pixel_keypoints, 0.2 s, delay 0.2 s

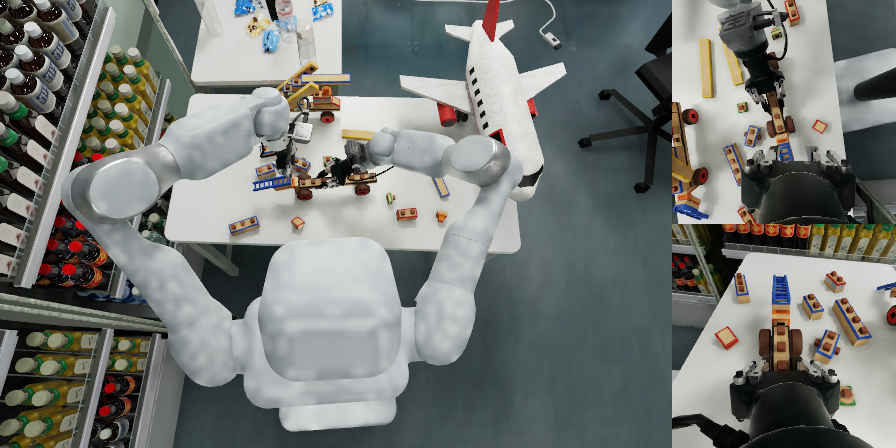R -62 -133 1263, -70 30 65, -10 -94 33, 31. L -127 -153 1089, 5 29 95, -15 95 -28, 41. Camera 1216, -1 -32 -95

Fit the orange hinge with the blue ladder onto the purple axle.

R506419502481445506481436498 L448389500454434500458405500
